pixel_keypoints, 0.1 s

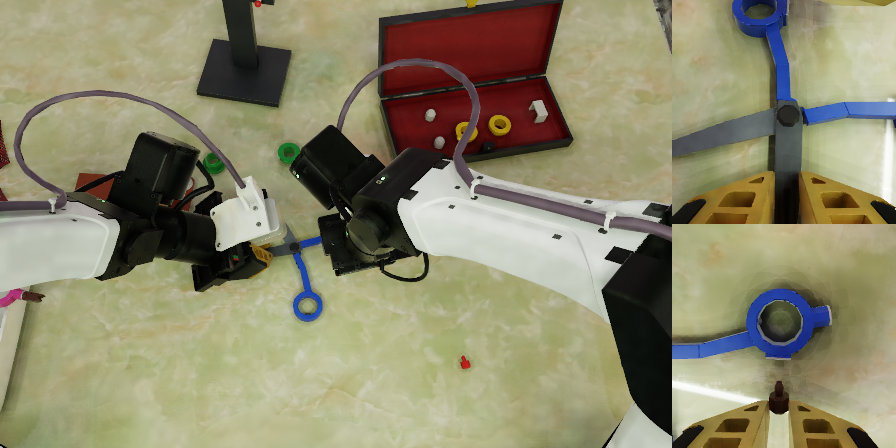R 29 30 734, -8 18 98, 97 -21 12, 9. L -93 35 743, 66 17 73, 23 88 -42, 12. Camera 707, 4 -42 -91

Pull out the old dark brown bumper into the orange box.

R551481426527511440543507438 L346519500428552504425531497
